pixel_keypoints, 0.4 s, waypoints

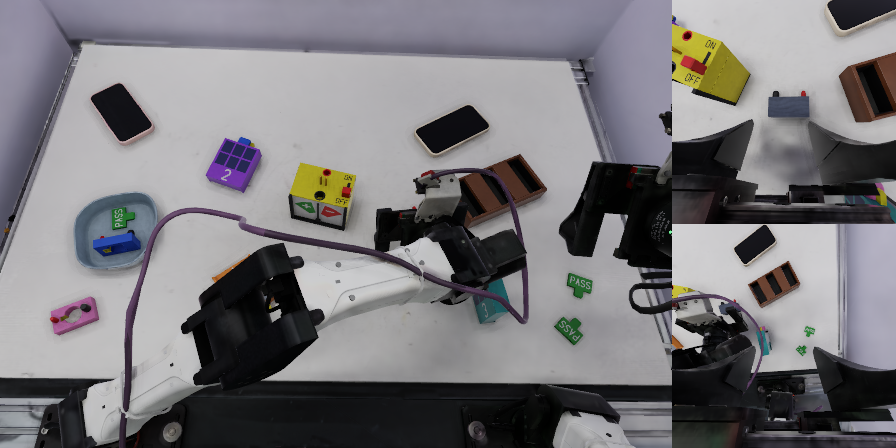R 326 5 509, 3 -31 95, 100 8 -1, 95. L 115 17 731, -21 -50 84, 98 -9 19, 90. Camera 698, 3 -44 -90

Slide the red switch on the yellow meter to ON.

R845569498721501498821513498 L532543336545492370488491379
